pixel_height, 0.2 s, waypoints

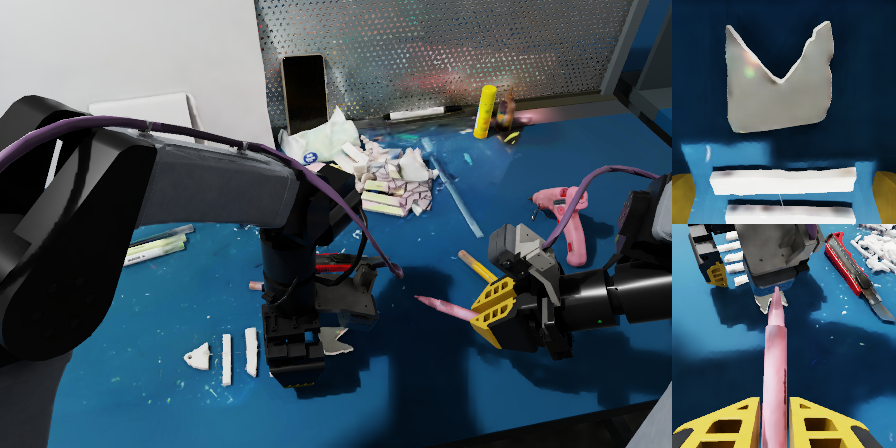R 159 482 361, -82 53 22, 27 1 96, 10. L -53 567 387, -1 100 -1, 15 -1 -99, 88. Camera 579, 0 69 73, 100 0 0

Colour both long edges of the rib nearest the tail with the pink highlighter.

R482316097500500500490 L294340016500500500501
